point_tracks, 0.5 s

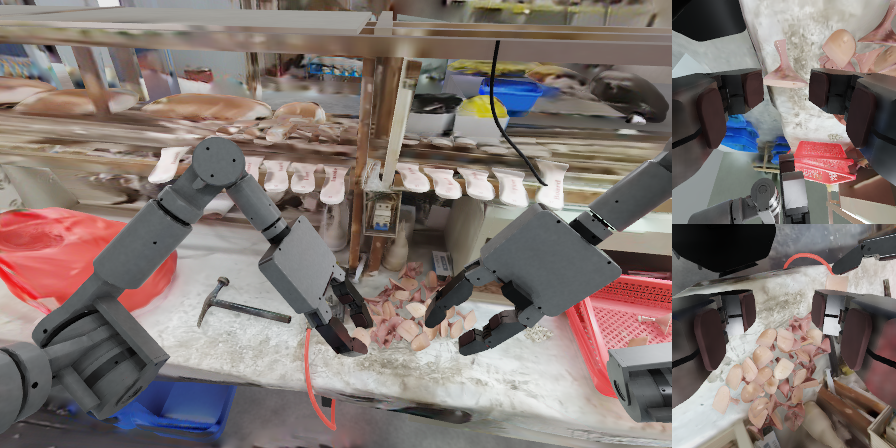R 215 209 617, -56 68 48, -77 -64 2, 71. L 55 242 676, 55 78 30, 28 -51 82, 48. Base. Camera 701, 1 -80 -60
0: (496.9, 296.6, 0.560)
1: (465.7, 347.5, 0.617)
2: (429.1, 317.0, 0.618)
10: (330.4, 298.1, 0.640)
11: (365.4, 326.1, 0.704)
12: (358.6, 351.9, 0.648)
base: (0.000, 0.000, 0.000)

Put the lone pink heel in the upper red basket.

0: (496.9, 296.7, 0.560)
1: (465.7, 347.4, 0.617)
2: (429.3, 317.2, 0.618)
10: (329.7, 297.4, 0.641)
11: (365.9, 325.3, 0.702)
12: (361.4, 350.1, 0.644)
